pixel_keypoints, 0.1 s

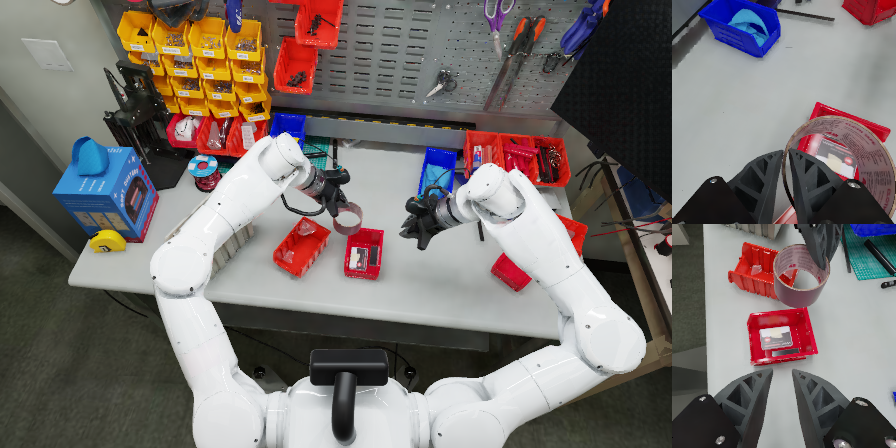R 170 14 1021, -48 27 84, 33 -83 45, 15. L 27 -54 1123, 53 29 80, 28 83 -48, 5. Camera 1089, 1 -55 -84

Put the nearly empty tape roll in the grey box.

R605490495570521494573500498 L474449494499473500496467496
